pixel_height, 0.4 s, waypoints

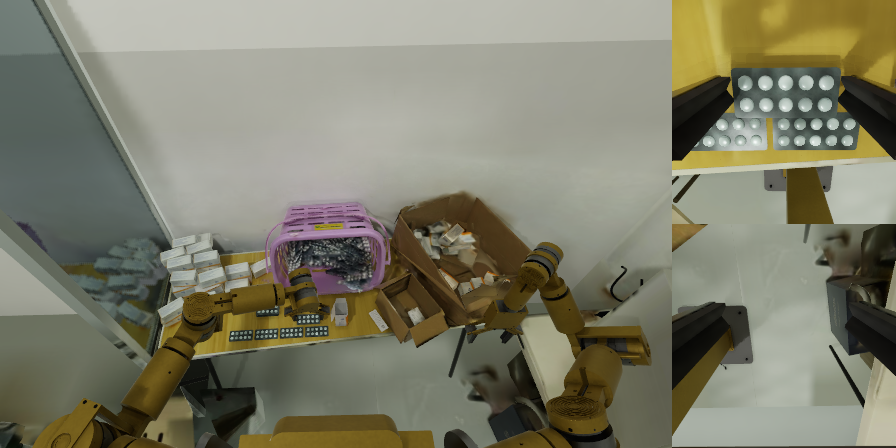R 454 1101 449, 0 100 -2, 100 0 0, 91. L -115 1216 584, -1 99 14, 100 1 4, 83. Camera 1234, -1 76 65, 100 1 0

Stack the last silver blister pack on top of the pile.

L308316033500500500496
